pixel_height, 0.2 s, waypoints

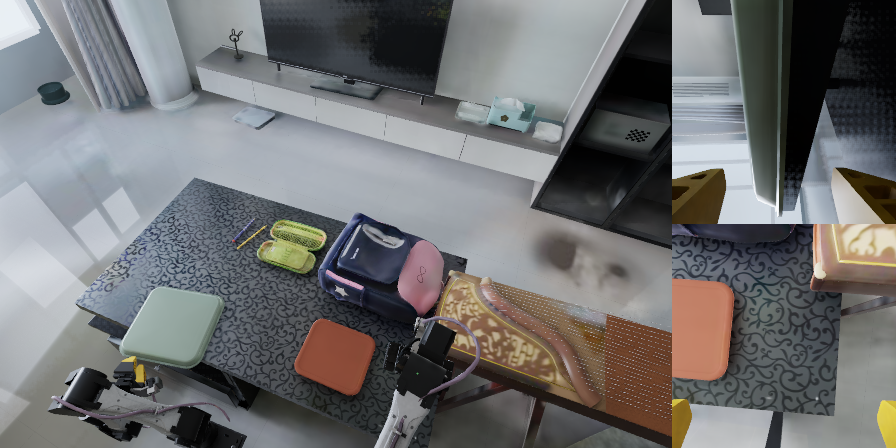R 192 896 343, 13 88 45, 95 2 -30, 94. L -640 1209 457, 1 7 100, 2 100 -7, 53. Camera 1214, 0 75 66, 100 0 0

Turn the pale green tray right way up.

R417363319 L135364009500499501499
